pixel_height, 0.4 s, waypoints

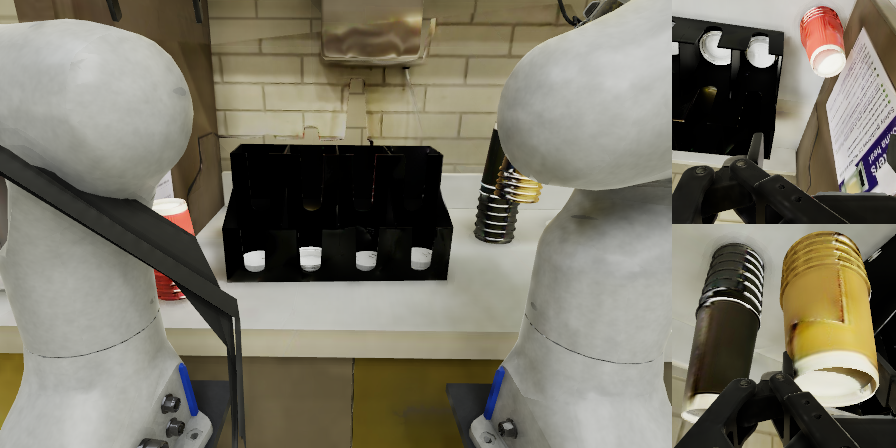R 349 91 717, -36 83 42, -78 -2 -62, 56. L -209 -60 523, -7 91 42, -99 0 -16, 88. Camera 354, 0 35 94, 100 -1 0

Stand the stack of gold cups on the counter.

R519189156502498498460 L160022414500500500499
